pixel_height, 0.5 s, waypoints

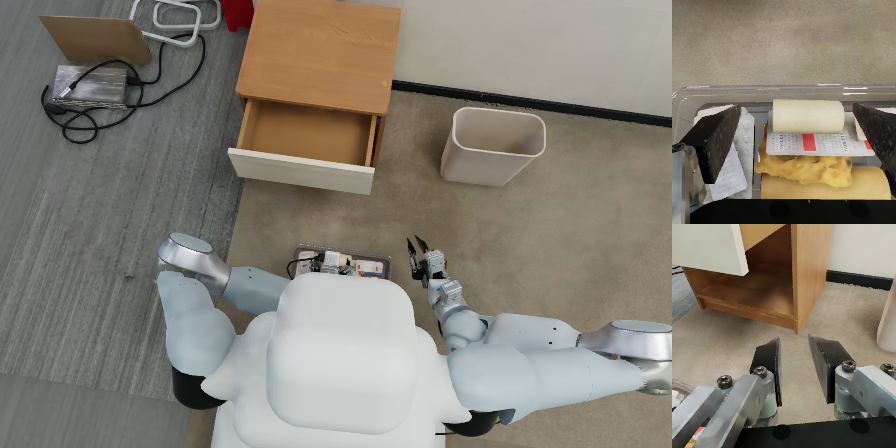R 215 1243 355, -29 42 86, 95 0 32, 22. L 6 1419 349, 9 76 65, 99 0 -14, 80. Camera 1549, 1 95 31, 100 -1 0

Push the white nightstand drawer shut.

R394226325501500500499 L313259122500500500471
